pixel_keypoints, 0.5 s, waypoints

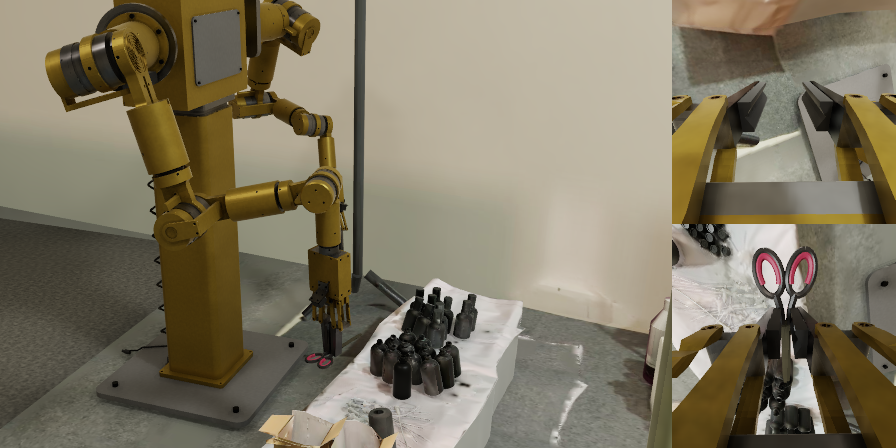R -8 264 1689, 3 93 37, -76 -22 61, 10. L -5 80 2305, 8 100 -6, -60 0 -80, 39. Camera 966, 0 -94 -34

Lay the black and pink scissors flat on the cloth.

R517538547527606556518605549 L514476428508542431525540427
